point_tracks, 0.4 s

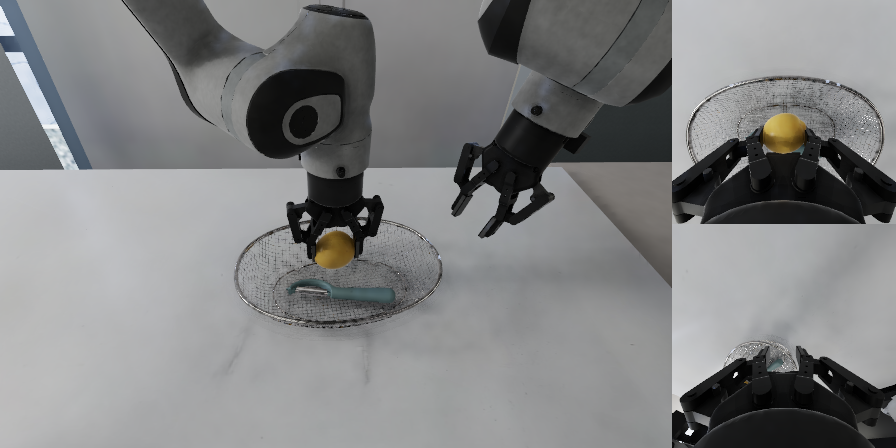R 203 -11 570, -35 76 56, 63 63 -46, 42. L -2 40 602, -1 78 63, 99 -8 11, 56. Camera 481, 1 -77 -63
0: (525.4, 145.1, 0.503)
1: (458.4, 203.6, 0.584)
2: (492.2, 229.9, 0.556)
10: (335.2, 184.7, 0.526)
11: (358.8, 247.8, 0.606)
12: (310.3, 252.2, 0.597)

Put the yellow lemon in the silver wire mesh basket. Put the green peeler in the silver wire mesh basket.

0: (525.6, 145.4, 0.504)
1: (457.6, 204.6, 0.582)
2: (493.6, 229.3, 0.560)
10: (336.9, 194.1, 0.537)
11: (347.7, 255.9, 0.615)
12: (324.9, 258.1, 0.611)
